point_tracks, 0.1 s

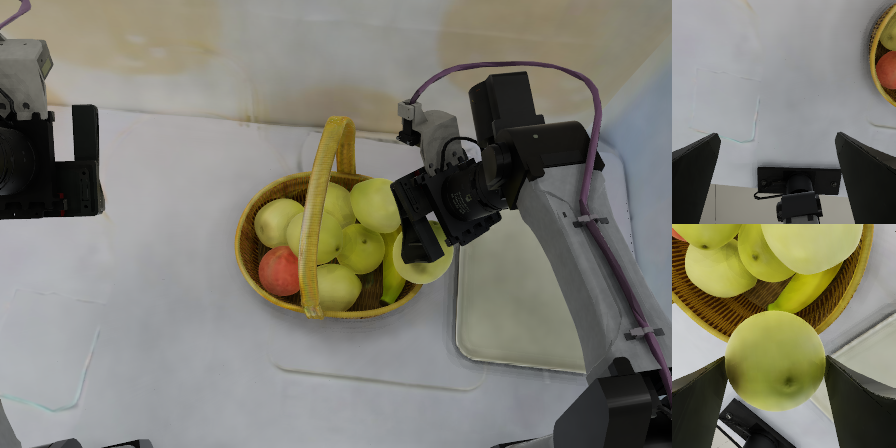R 114 21 762, -48 21 85, 75 -39 53, 71. L -287 -26 614, -4 -8 100, 100 -3 3, 87. Camera 864, 2 -40 -92
0: (493.6, 219.3, 0.661)
1: (401.5, 255.3, 0.738)
2: (450.2, 226.2, 0.786)
10: (-9.4, 204.5, 0.495)
11: (106.8, 197.4, 0.616)
12: (-0.1, 200.4, 0.612)

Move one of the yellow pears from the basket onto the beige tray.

0: (522.6, 229.0, 0.648)
1: (434.2, 254.3, 0.739)
2: (474.4, 224.3, 0.771)
10: (-9.5, 204.4, 0.494)
11: (106.7, 197.3, 0.616)
12: (-0.1, 200.2, 0.612)
